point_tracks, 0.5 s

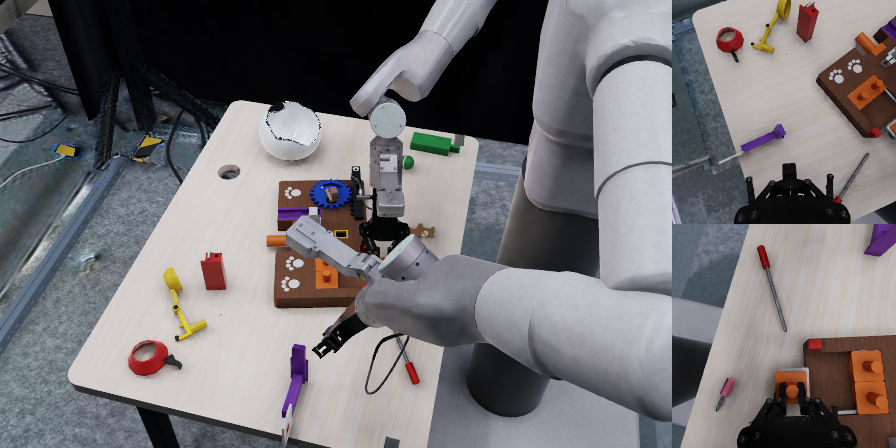R 86 62 1228, 0 96 29, -100 0 1, 14. L -7 162 998, -41 39 82, 56 -60 57, 0. Camera 984, 0 -69 -72
0: (385.0, 193.9, 1.193)
1: (392.9, 258.4, 1.228)
2: (374.3, 258.3, 1.228)
10: (368.3, 310.4, 0.899)
11: (335.1, 329.3, 1.004)
12: (327.3, 338.7, 0.992)

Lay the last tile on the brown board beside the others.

0: (376.7, 195.7, 1.191)
1: (384.6, 260.1, 1.226)
2: (367.9, 260.3, 1.226)
10: (368.2, 310.5, 0.899)
11: (335.0, 329.3, 1.004)
12: (327.2, 338.9, 0.992)
